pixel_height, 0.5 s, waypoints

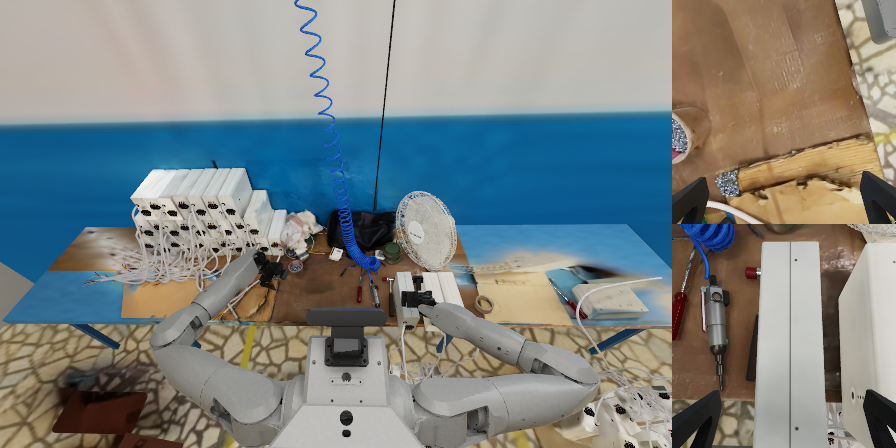R 325 1153 625, 1 77 64, 100 0 -2, 88. L -331 1175 733, 28 96 2, -33 12 -94, 89. Camera 1424, -2 72 69, 100 3 0

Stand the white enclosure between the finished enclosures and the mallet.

done
